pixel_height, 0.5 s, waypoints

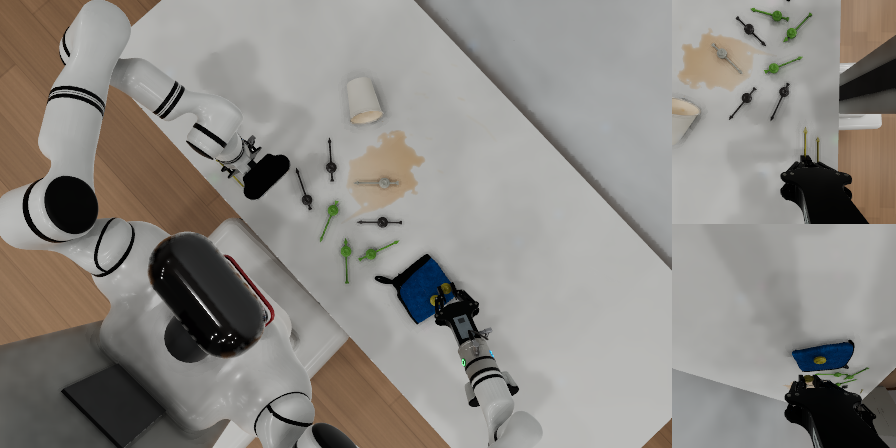R 222 1261 -54, -21 66 73, -96 2 -29, 20. L -192 1280 211, 0 100 0, -72 0 -69, 2. Camera 1321, 0 100 7, 100 0 0

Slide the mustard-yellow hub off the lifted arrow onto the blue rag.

R448294039500505502515 L235162013500499500513
